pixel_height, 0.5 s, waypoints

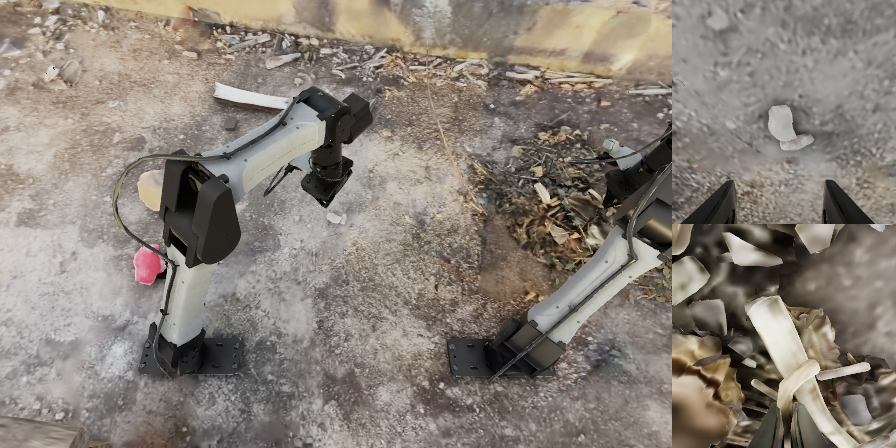R 615 676 396, 0 100 -2, 99 0 14, 7. L -30 631 393, -1 100 -1, 53 1 85, 42. Camera 733, -2 89 46, 100 2 0

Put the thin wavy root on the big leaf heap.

R611201060500500500515 L331205067501494500499
